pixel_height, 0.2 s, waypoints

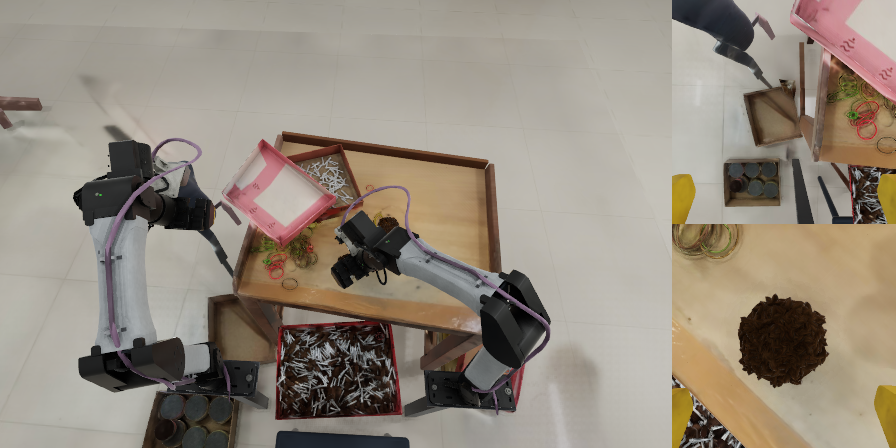R 69 859 390, -23 93 29, 80 1 60, 94. L -313 661 411, 3 89 45, 100 -1 -5, 94. Camera 957, 2 86 51, 100 -2 0

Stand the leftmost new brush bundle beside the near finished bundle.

R356266094499500498500
